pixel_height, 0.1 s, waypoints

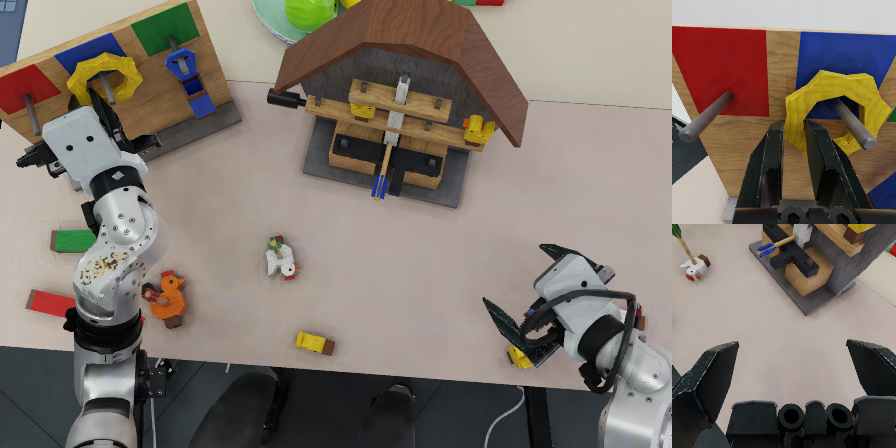R 196 677 106, -50 60 63, 74 -8 66, 82. L -266 629 288, -42 14 90, 90 -4 43, 15. Camera 820, 0 97 24, 100 0 0

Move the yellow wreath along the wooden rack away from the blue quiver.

L083117205499500499485
